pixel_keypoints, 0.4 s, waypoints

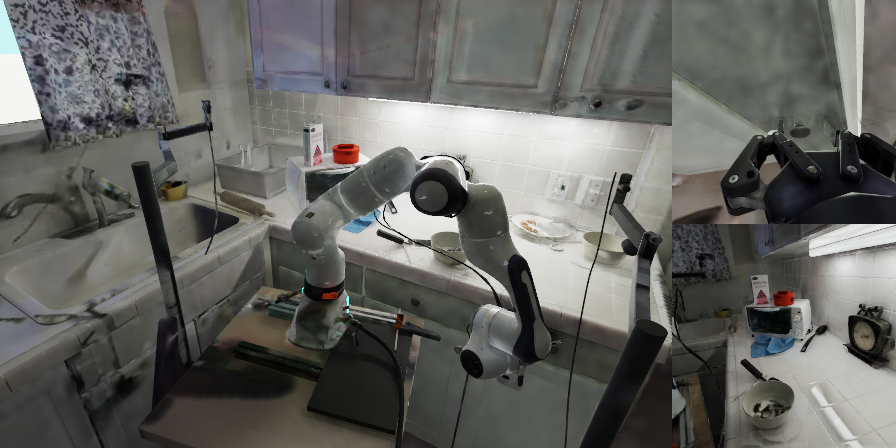R 622 352 1086, 86 4 52, 40 -69 -61, 62. Camera 676, 0 -90 -44

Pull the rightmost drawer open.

R690694502708691491719680514
